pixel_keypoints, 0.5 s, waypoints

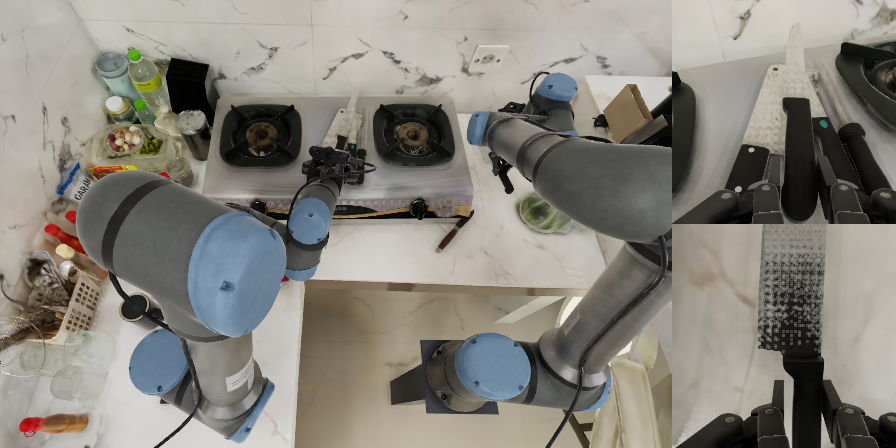R 479 -157 1083, -2 45 89, 97 -21 12, 26. L -2 -160 942, 16 -53 83, 97 22 -4, 26. Camera 941, 2 -46 -89

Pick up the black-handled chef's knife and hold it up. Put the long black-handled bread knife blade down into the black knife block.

R682380500660421502667418499 L460353339473331362464336366
